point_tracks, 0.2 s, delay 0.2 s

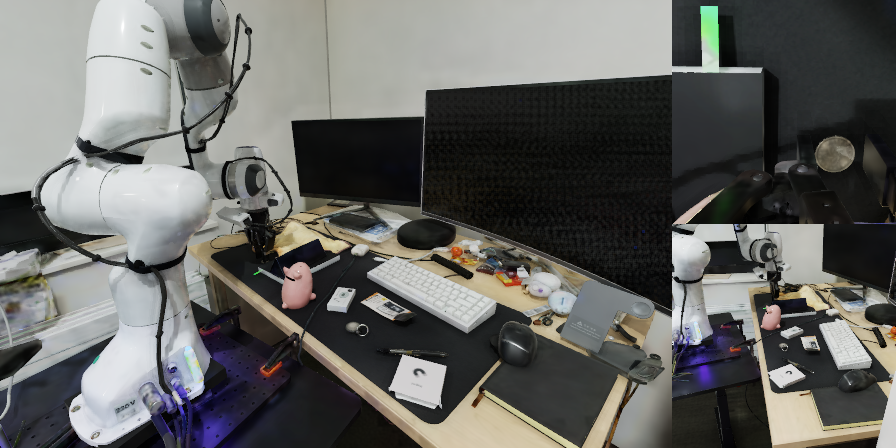R -237 104 1088, 4 94 35, -72 -21 66, 33. Camera 488, -4 -94 -35
0: (257.7, 221.2, 1.046)
1: (267.2, 258.5, 1.070)
2: (257.7, 254.0, 1.105)

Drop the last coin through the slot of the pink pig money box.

0: (257.5, 223.3, 1.048)
1: (266.9, 260.5, 1.072)
2: (257.6, 255.8, 1.108)
